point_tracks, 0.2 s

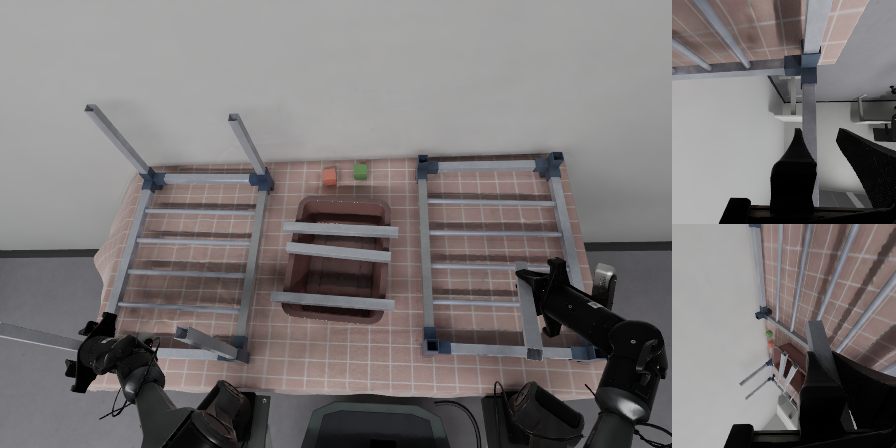R 352 105 738, -29 -30 91, 12 93 35, 20. L -511 248 790, -80 10 60, -19 90 -40, 49. Camera 941, -9 -42 -90
0: (578.9, 313.1, 0.629)
1: (525.0, 270.9, 0.731)
2: (524.1, 289.6, 0.745)
10: (107.1, 353.8, 0.718)
11: (72.2, 366.2, 0.776)
12: (87.6, 330.8, 0.803)

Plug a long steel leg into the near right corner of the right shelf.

0: (592.2, 317.2, 0.618)
1: (541.7, 278.0, 0.727)
2: (539.4, 287.9, 0.733)
10: (107.2, 353.7, 0.718)
11: (72.2, 366.4, 0.776)
12: (87.9, 330.4, 0.804)
